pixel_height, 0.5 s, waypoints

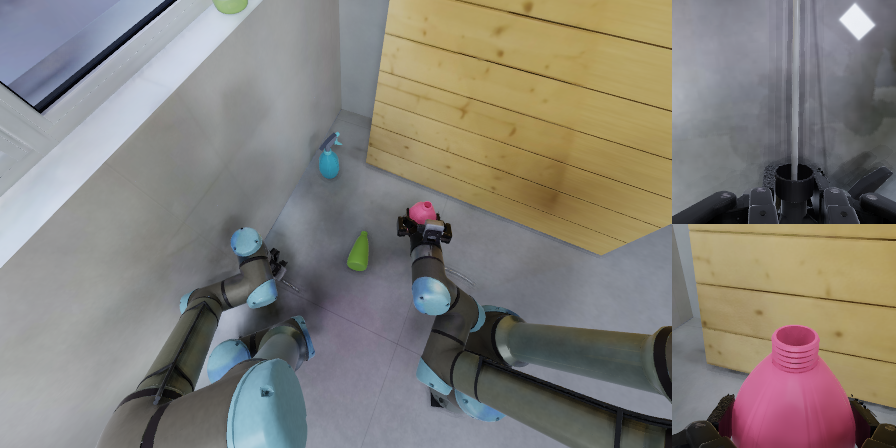R 227 738 368, 16 44 89, 98 0 -18, 81. L -276 945 252, -8 100 0, -52 -4 -85, 28. Camera 965, -4 91 42, 100 4 0

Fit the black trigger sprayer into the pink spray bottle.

R422214227500500500461 L277273058472494501472
